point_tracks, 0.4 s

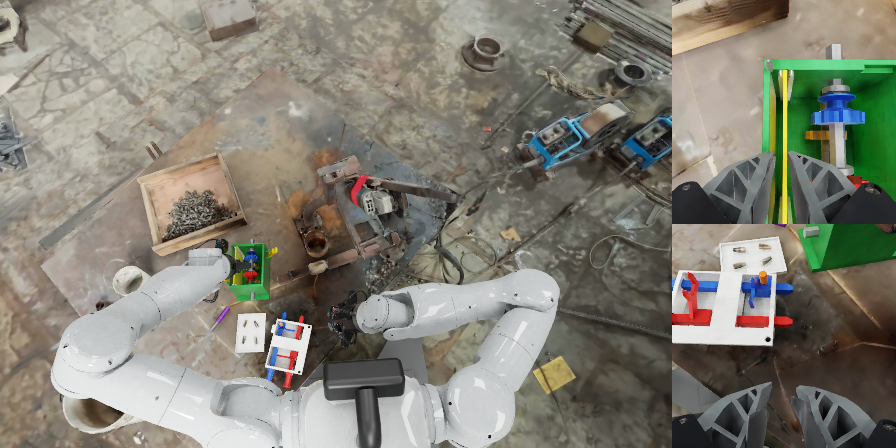R -6 280 1049, -53 25 81, 18 -90 40, 20. L -323 132 1134, -2 8 100, 100 -4 2, 9. Camera 1213, -1 -41 -91
0: (357.6, 318.7, 0.952)
1: (332.5, 327.4, 1.041)
2: (335.1, 313.5, 1.057)
10: (221.7, 267.8, 1.014)
11: (237.6, 266.0, 1.134)
12: (228.5, 266.5, 1.134)

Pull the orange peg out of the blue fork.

0: (357.5, 318.7, 0.952)
1: (332.4, 327.5, 1.041)
2: (335.0, 313.5, 1.057)
10: (212.3, 268.2, 0.986)
11: (240.1, 268.1, 1.098)
12: (229.7, 264.3, 1.107)
